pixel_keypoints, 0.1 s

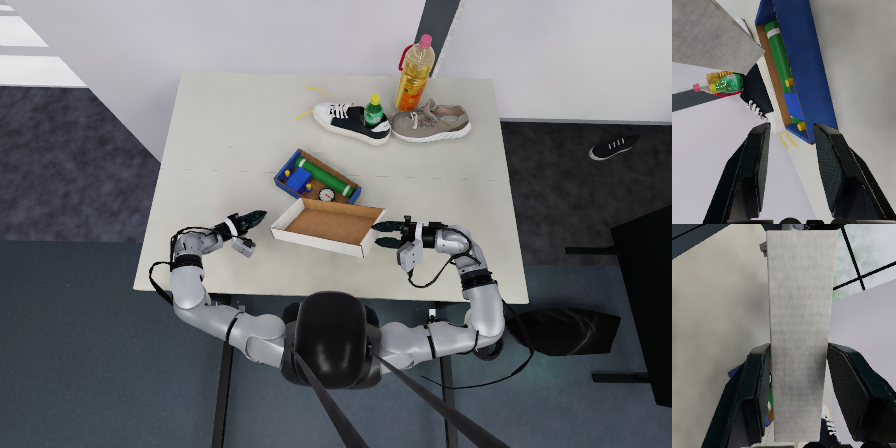R 94 23 780, -93 -5 36, -19 -78 -59, 35. L -206 -22 937, 75 -38 54, -42 37 83, 30. Camera 1000, 2 -33 -95

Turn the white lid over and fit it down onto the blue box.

R595517517543517489542506519 L388517508424495507427479500
